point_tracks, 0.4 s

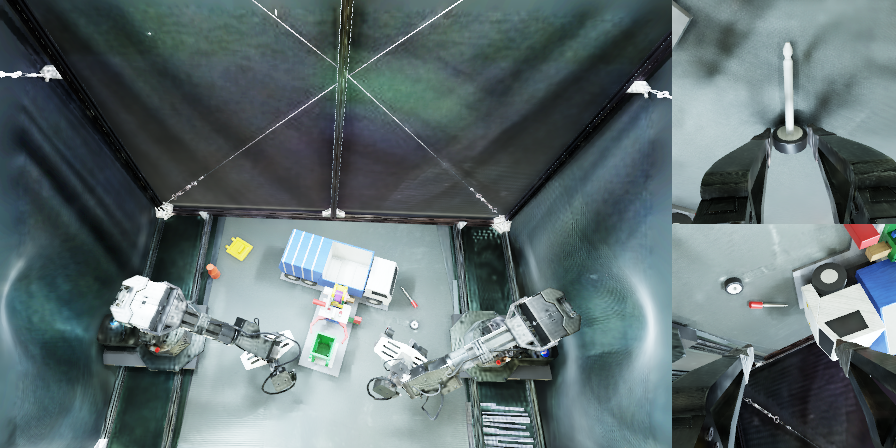R 174 305 1080, 4 -19 98, -85 -52 -7, 63. L -200 366 1197, -10 31 95, -87 43 -23, 27. Camera 1257, 3 -44 -90
0: (406.2, 359.8, 0.962)
1: (413.0, 344.0, 1.082)
2: (387.3, 328.8, 1.077)
10: (267.1, 344.9, 1.084)
11: (262.3, 349.8, 1.191)
12: (276.7, 341.9, 1.203)

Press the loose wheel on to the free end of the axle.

0: (406.1, 359.8, 0.962)
1: (413.1, 344.1, 1.082)
2: (387.2, 328.8, 1.077)
10: (266.7, 344.8, 1.084)
11: (258.7, 351.4, 1.190)
12: (279.6, 340.1, 1.206)
